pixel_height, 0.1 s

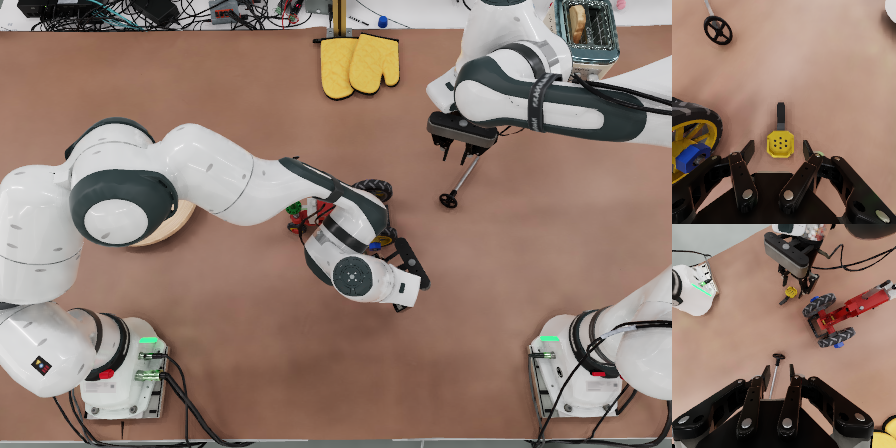R 249 800 461, 1 98 -21, -93 8 35, 35. L 137 1022 229, 34 92 17, 44 0 -90, 80. Camera 1045, -1 93 36, 100 1 0

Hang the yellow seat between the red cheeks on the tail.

R455157245500500500501 L397285017500500500499
